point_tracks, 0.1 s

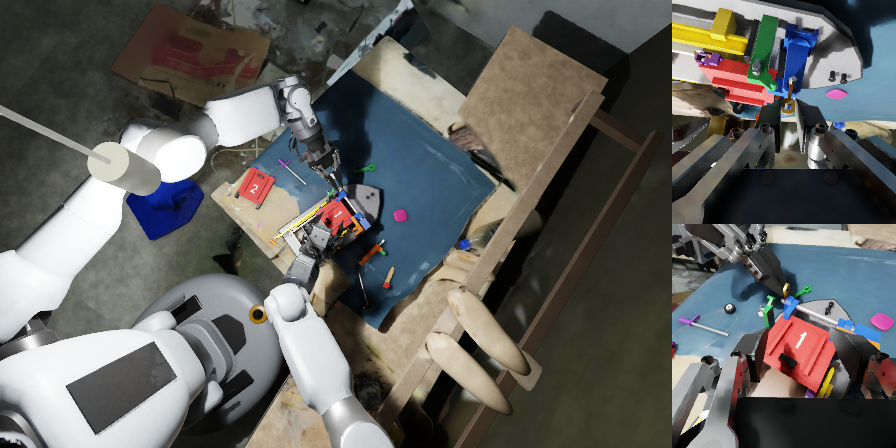R -11 -16 975, 34 -68 65, 91 41 -5, 60. L 9 -108 1012, 42 70 57, 75 -62 22, 15. Camera 1087, 0 -13 -99
0: (315.9, 249.2, 0.897)
1: (319.2, 212.7, 0.977)
2: (344.9, 224.1, 0.973)
10: (320.9, 153.6, 0.943)
11: (343.6, 183.6, 1.016)
12: (334.5, 190.9, 1.008)

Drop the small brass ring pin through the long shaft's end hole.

0: (315.9, 249.2, 0.897)
1: (319.1, 212.7, 0.977)
2: (345.0, 224.2, 0.973)
10: (320.8, 153.5, 0.946)
11: (341.2, 185.4, 1.016)
12: (336.1, 189.4, 1.011)
